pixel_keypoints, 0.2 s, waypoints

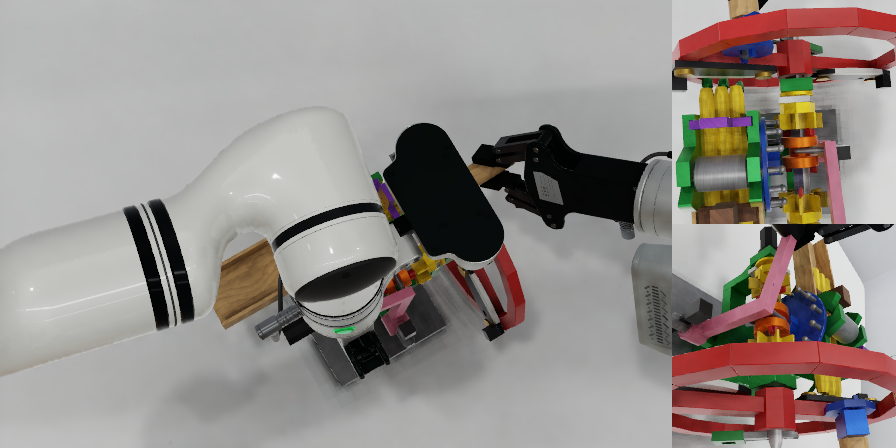R 131 -47 840, -78 -19 60, -30 -72 -62, 18. L 10 82 796, 5 26 96, 48 84 -25, 24. Camera 935, 0 -27 -96

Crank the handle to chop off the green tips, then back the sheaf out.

R774440534645420525640393539 L505617500519675504507642497
